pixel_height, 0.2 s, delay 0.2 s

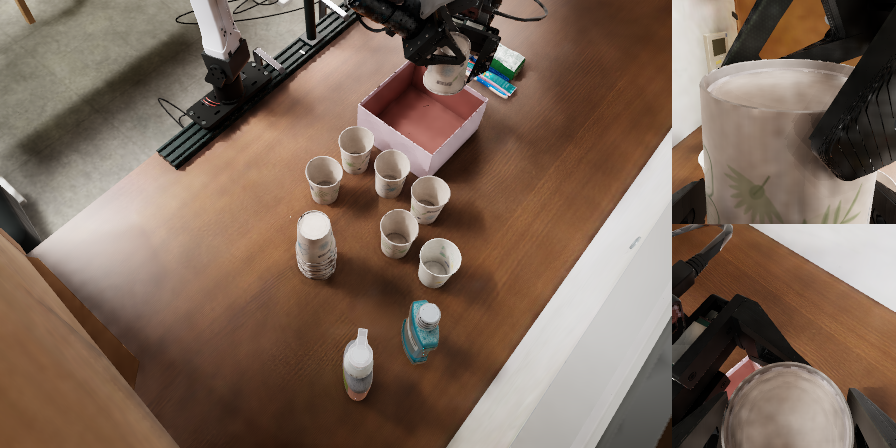R 189 570 614, 81 59 4, 5 0 -100, 54. L 192 621 616, -45 1 -89, -89 -3 45, 72. Camera 871, 0 89 46, 100 0 0

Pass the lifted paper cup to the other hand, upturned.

R454045301500500500494 L448068250500501500485
